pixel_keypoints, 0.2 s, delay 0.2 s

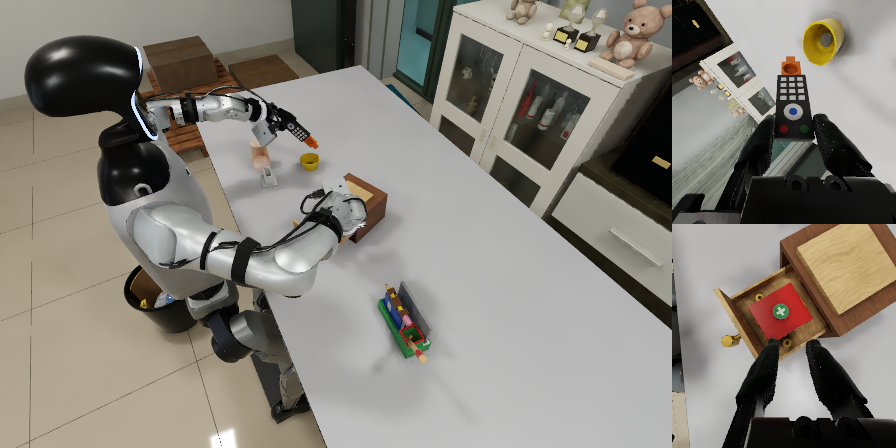R 3 8 832, -13 15 98, 96 -23 17, 27. L -136 -284 1027, 71 8 70, -68 33 66, 38. Camera 719, 0 -67 -74

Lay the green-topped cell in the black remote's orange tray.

R480489499480485510503489490 L415332500450353488454347512
